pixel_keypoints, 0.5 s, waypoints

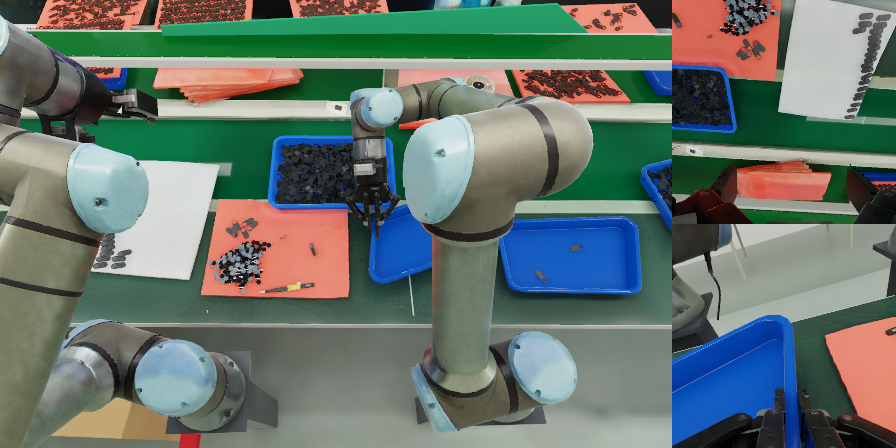R 90 17 982, 6 99 14, -96 2 27, 12. L -343 -171 669, -1 -2 100, -100 5 -1, 87. Camera 943, 0 -47 -88

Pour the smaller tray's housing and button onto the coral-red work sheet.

R534449532540521533532521530
